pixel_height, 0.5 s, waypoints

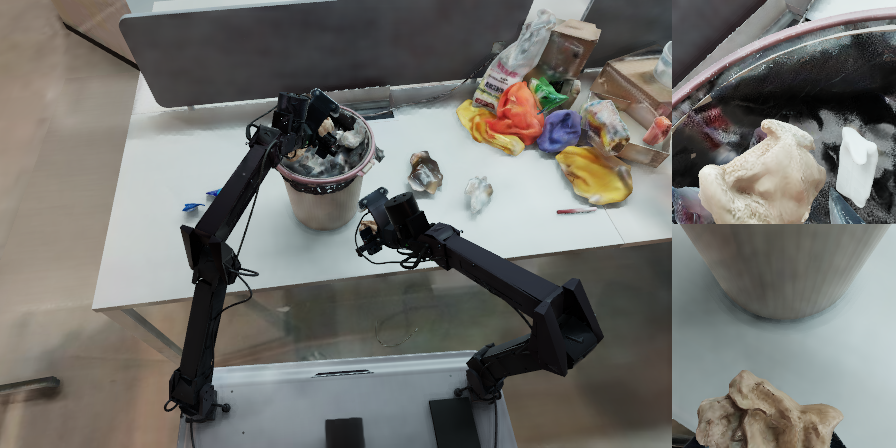R 76 815 501, -41 72 55, 82 4 57, 45. L -56 718 731, 31 59 74, 79 27 -55, 61. Camera 957, -1 84 54, 100 1 0

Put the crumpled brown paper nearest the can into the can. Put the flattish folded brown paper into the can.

R359189295497508510455 L299130299502493496501
